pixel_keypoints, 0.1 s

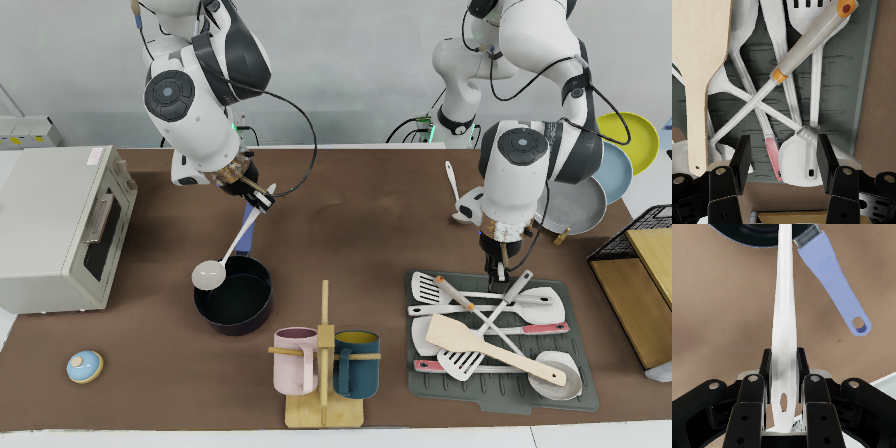R -156 -39 817, 16 38 91, -76 -55 36, 20. L 325 114 826, 16 68 72, 16 -73 66, 52. Camera 883, 2 -58 -82

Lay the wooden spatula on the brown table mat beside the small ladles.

R403430500429476504421468496 L667596466664626465658674463
